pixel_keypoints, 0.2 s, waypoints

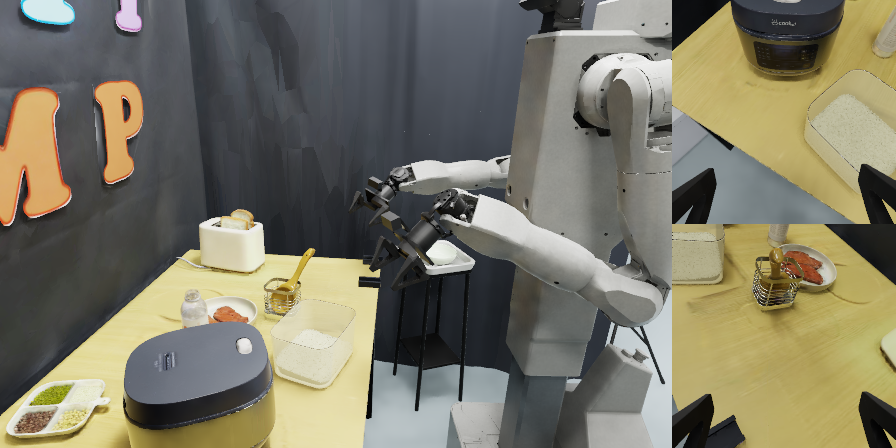R 85 -24 1488, -68 64 -36, -71 -46 53, 89. L 105 112 953, -71 71 -7, -40 -32 86, 89. Base. Head 0 56. Camera 725, 0 -94 -34

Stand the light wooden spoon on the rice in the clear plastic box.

R548457500537501500513479500 L587519500537562500561594500 B508505505
